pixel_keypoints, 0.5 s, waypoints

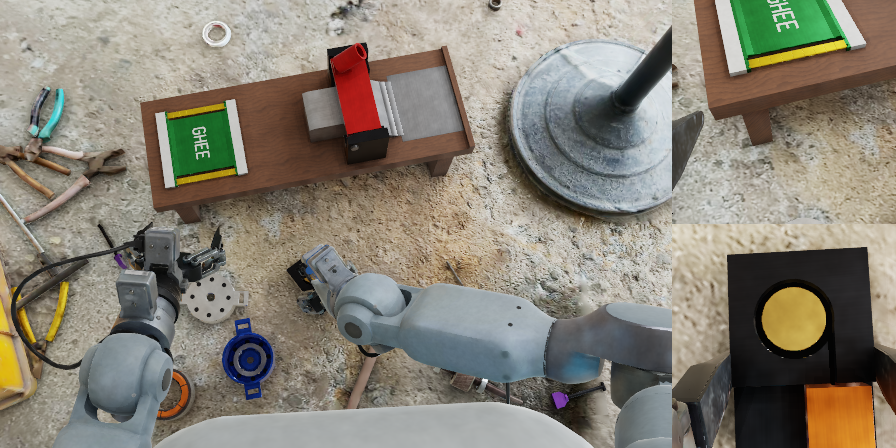R -30 104 1201, -26 -4 97, 79 -59 18, 70. L -230 2 1021, 5 -59 80, 100 6 -2, 101. Camera 1197, 0 -29 -96

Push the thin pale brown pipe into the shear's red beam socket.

R507586504477602502490568499
